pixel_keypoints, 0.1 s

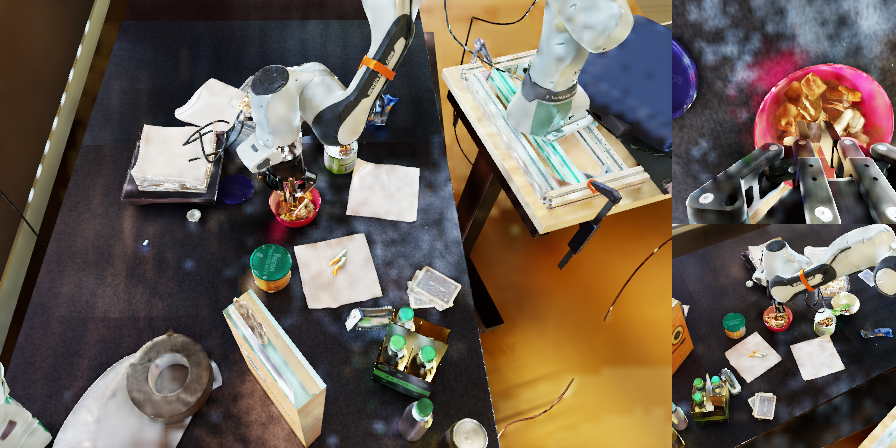R -104 -65 1181, 2 54 84, 98 13 -11, 16. Camera 1016, 1 -54 -84

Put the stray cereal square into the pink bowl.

R451408502446456502464460502
